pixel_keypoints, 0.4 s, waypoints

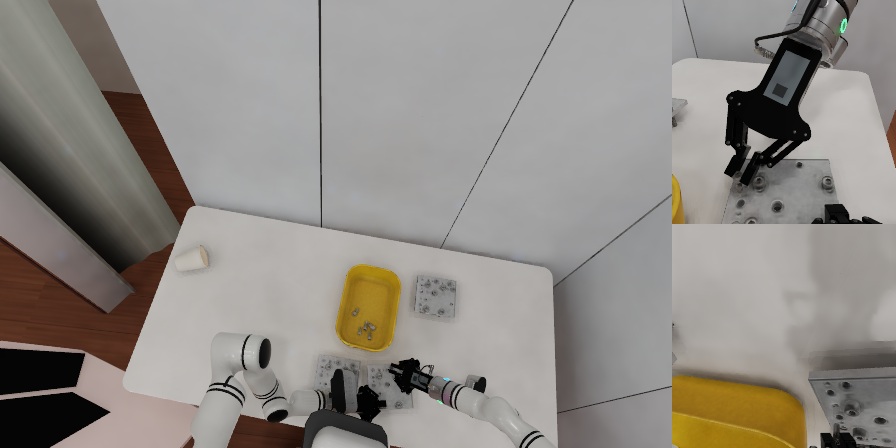R 157 389 1255, -61 -7 79, -34 92 -18, 10. L 121 473 1230, 80 22 56, 7 89 -46, 0. Camera 1359, 2 -46 -89

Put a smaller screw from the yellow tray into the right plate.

R591740501558712500555723501 L509768501545776500544764501
